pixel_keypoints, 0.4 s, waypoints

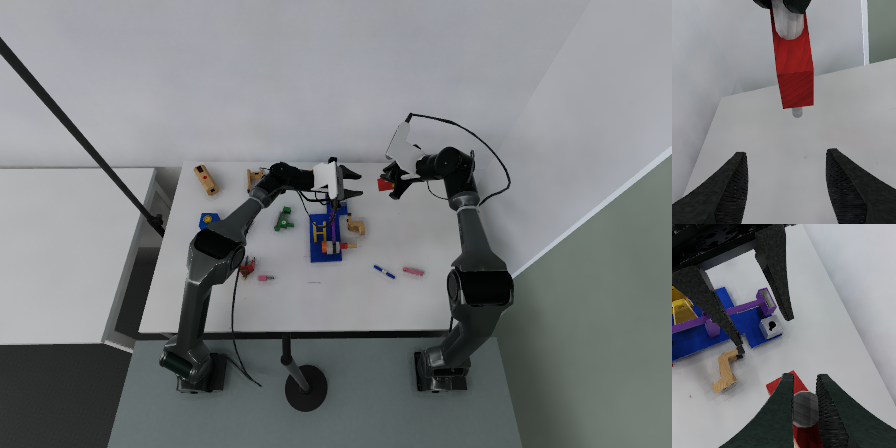R 133 -128 894, -52 -3 85, 41 -88 22, 17. L 58 -108 961, 92 3 40, 7 97 -24, 47. Camera 980, 1 -50 -87

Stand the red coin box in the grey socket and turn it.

R586417492547425487551415484 L483429492528451469526414475
